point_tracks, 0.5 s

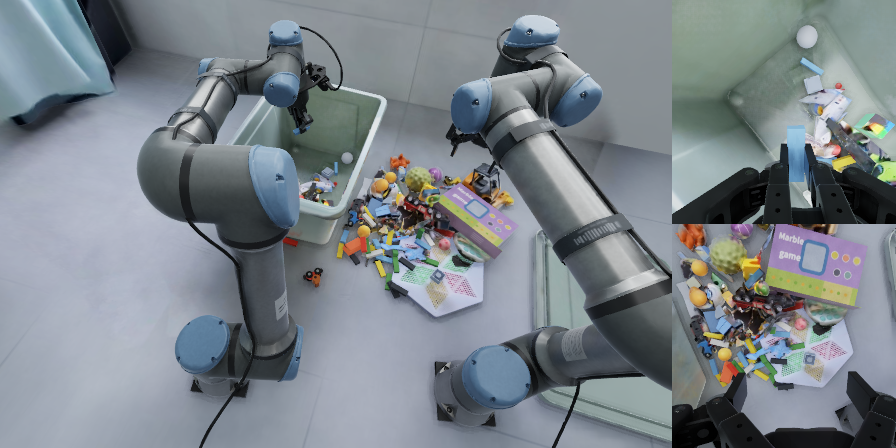R 321 -145 846, -3 56 82, 83 48 -30, 87. L -107 -295 1088, 4 45 89, 56 73 -39, 15. Camera 980, 3 -56 -83
0: (490.4, 122.5, 0.747)
1: (450.1, 153.3, 0.862)
2: (492.5, 172.7, 0.830)
10: (295.6, 97.1, 0.981)
11: (304.0, 131.0, 1.081)
12: (298.0, 123.7, 1.095)

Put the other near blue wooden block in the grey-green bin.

0: (490.4, 122.5, 0.747)
1: (450.1, 153.4, 0.862)
2: (492.5, 172.7, 0.830)
10: (295.8, 96.0, 1.012)
11: (302.7, 127.5, 1.115)
12: (299.4, 123.6, 1.123)
